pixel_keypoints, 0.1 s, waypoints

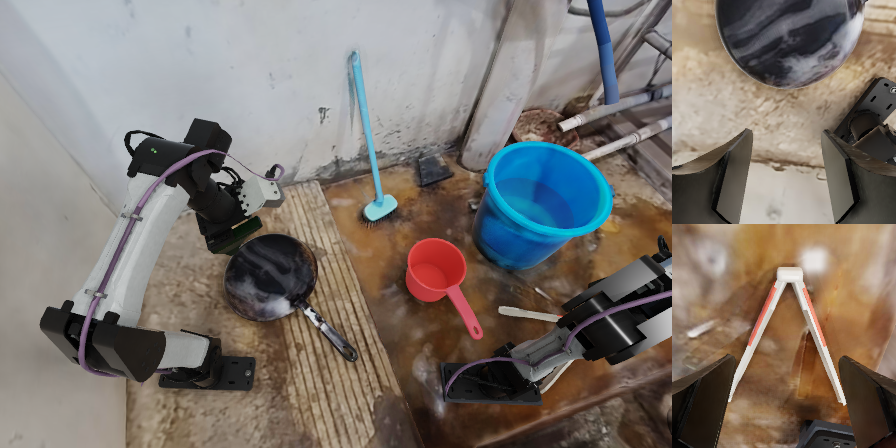R 609 212 837, 25 47 85, 26 81 -52, 84. L -209 26 724, 26 39 88, 39 79 -47, 57. Camera 877, 2 -55 -84

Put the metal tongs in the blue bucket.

R785619519743610519774678519 L358481501400542503390497499
